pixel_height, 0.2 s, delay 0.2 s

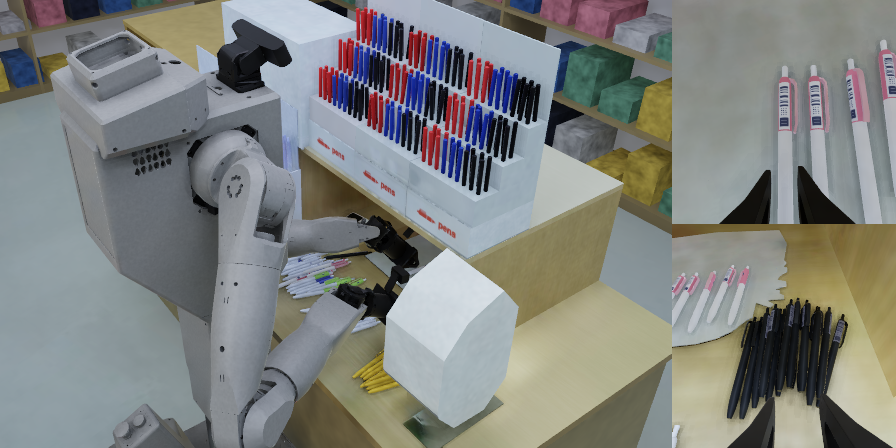R 177 1201 1385, 72 50 47, 54 0 -84, 27. L 218 1265 1656, 57 75 33, 50 0 -87, 16. Camera 1306, 0 56 83, 100 0 0

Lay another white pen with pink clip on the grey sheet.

R407309105500500500501 L383251080500501501501
